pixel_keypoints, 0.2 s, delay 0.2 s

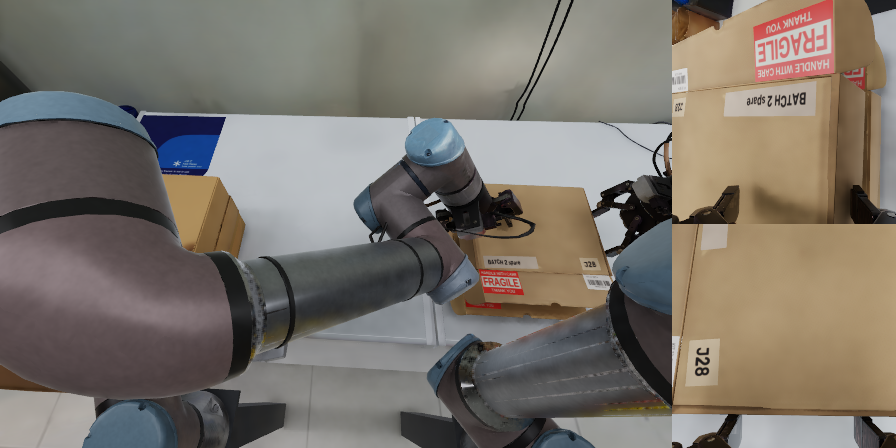R 562 24 661, -24 47 85, 5 -87 50, 88. L 322 9 661, 60 42 68, -80 26 54, 88. Camera 750, -2 -50 -87

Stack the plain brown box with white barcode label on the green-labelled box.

R807491549757563544741498540 L626481548619525540669509542
